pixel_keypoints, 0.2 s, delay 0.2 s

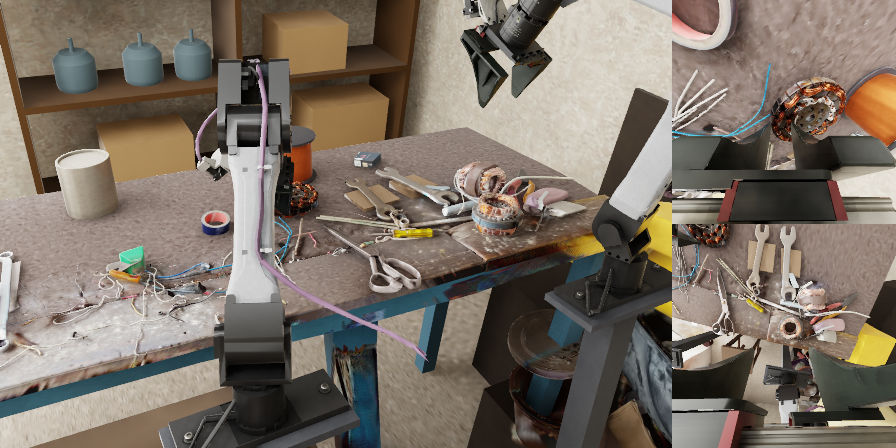R 277 -223 1032, -33 55 77, 77 -31 56, 86. L -105 -41 1194, -14 70 71, -1 -71 70, 32. Camera 570, 0 -88 -48

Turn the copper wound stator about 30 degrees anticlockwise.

R703222500641314499681296501 L466398500460465489460475508
